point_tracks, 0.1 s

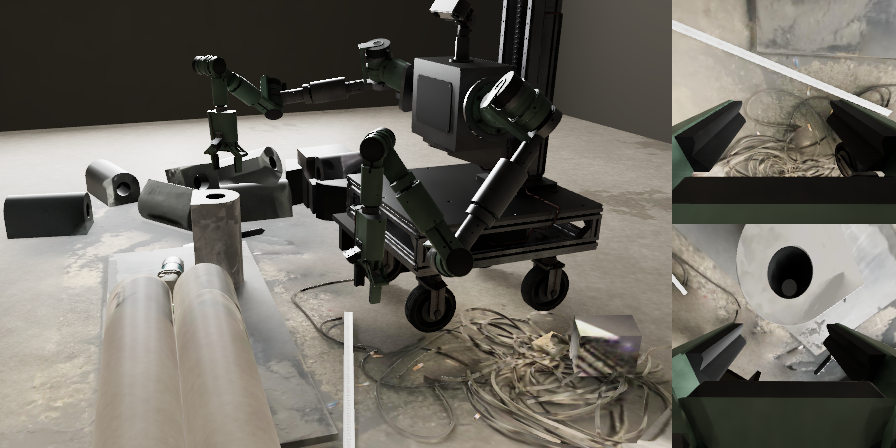R -348 -168 2124, 4 95 31, -86 -13 49, 75. L 68 157 1475, -3 94 34, -34 -33 88, 75. Camera 956, 0 -94 -34
0: (223.9, 134.5, 2.087)
1: (239.2, 172.9, 2.101)
2: (215.9, 170.3, 2.147)
10: (368.9, 244.3, 1.434)
11: (358.6, 285.6, 1.517)
12: (375.1, 303.7, 1.433)

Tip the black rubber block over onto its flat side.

0: (224.0, 134.5, 2.087)
1: (239.2, 172.9, 2.101)
2: (215.9, 170.3, 2.148)
